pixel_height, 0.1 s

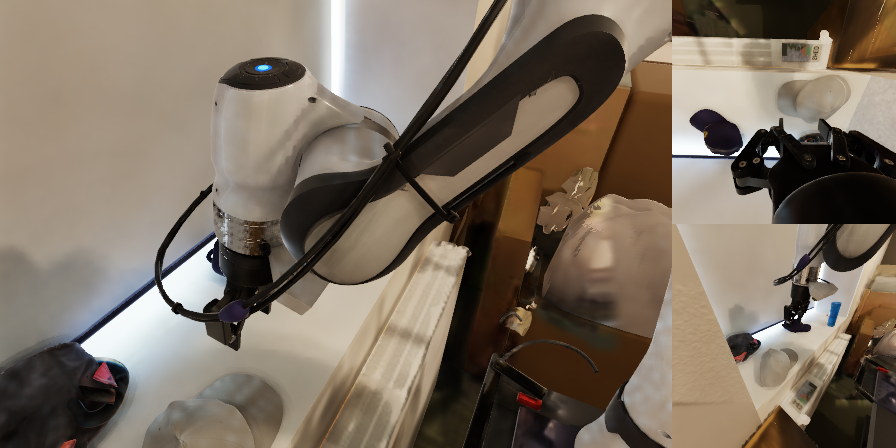R -116 432 392, -17 98 10, -46 1 -89, 64. Camera 670, 0 57 82, 100 0 0

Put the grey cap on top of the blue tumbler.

R224349222501500501500
